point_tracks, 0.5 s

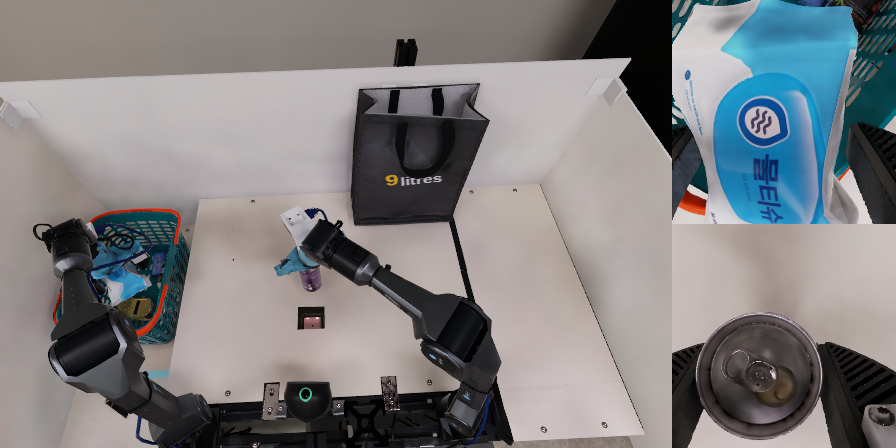R -68 80 883, -20 20 96, 85 -46 27, 56. L -522 129 921, -11 42 90, 79 -51 34, 84. Camera 1114, -1 -54 -84
0: (314.0, 251.9, 0.768)
1: (292.4, 266.3, 0.873)
2: (320.9, 250.6, 0.893)
10: (99.0, 260.2, 0.813)
11: (142.1, 265.2, 0.938)
12: (99.9, 289.0, 0.903)

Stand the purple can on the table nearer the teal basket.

0: (280.6, 263.5, 0.806)
1: (271.4, 268.6, 0.919)
2: (284.7, 262.3, 0.927)
10: (95.3, 284.8, 0.917)
11: (129.0, 289.2, 1.036)
12: (105.4, 300.7, 1.020)
